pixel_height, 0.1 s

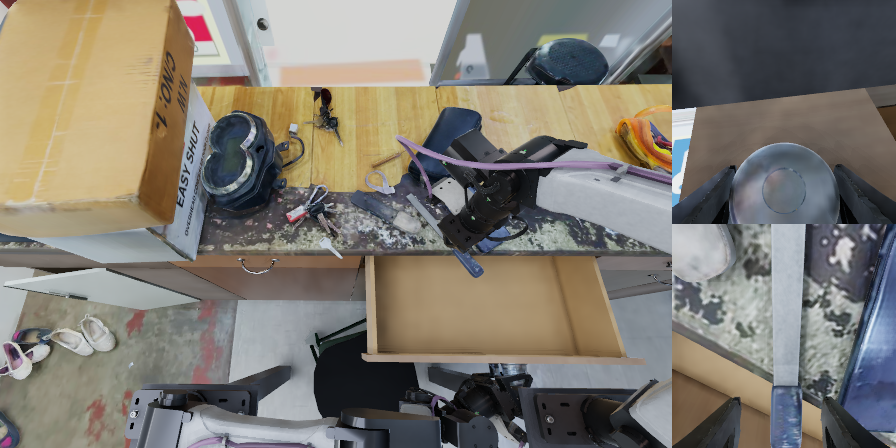R 235 563 199, 1 100 -1, 82 -1 57, 41. L 369 703 -65, 89 13 43, -14 99 0, 49. Camera 797, -1 93 37, 100 1 0

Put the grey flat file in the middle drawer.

R451229225503502502501 L518382095500502502481
